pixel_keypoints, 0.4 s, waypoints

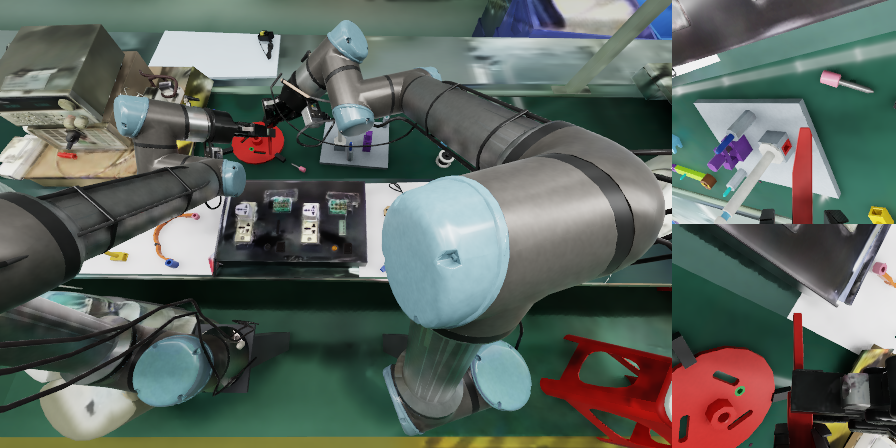R -180 -282 695, -68 20 70, -66 23 -71, 14. L -190 -254 703, 66 -16 73, -75 -23 63, 31. Camera 753, 0 -38 -93

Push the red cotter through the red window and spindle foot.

R460312500438348492432347507 L369355444410363457423363447
